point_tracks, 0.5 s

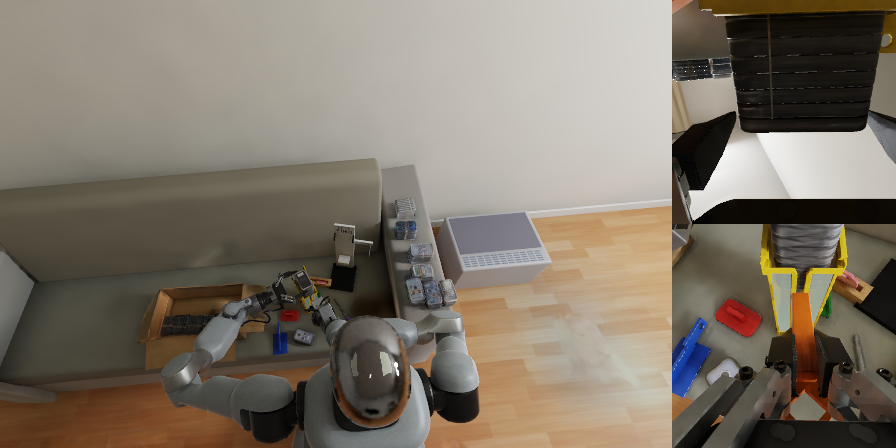R -80 344 1406, -31 -7 95, 87 -42 25, 14. L -136 230 1398, 87 -41 27, -49 -72 49, 98. Camera 1534, -3 -56 -83
0: (324.6, 317.7, 1.292)
1: (312.8, 310.1, 1.402)
2: (320.1, 306.1, 1.410)
10: (275.3, 294.2, 1.366)
11: (296.2, 269.1, 1.427)
12: (309.0, 292.5, 1.369)

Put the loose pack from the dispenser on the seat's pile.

0: (324.6, 317.7, 1.292)
1: (314.3, 309.2, 1.404)
2: (318.6, 306.9, 1.409)
10: (275.2, 293.9, 1.365)
11: (298.7, 273.7, 1.414)
12: (306.0, 286.8, 1.382)
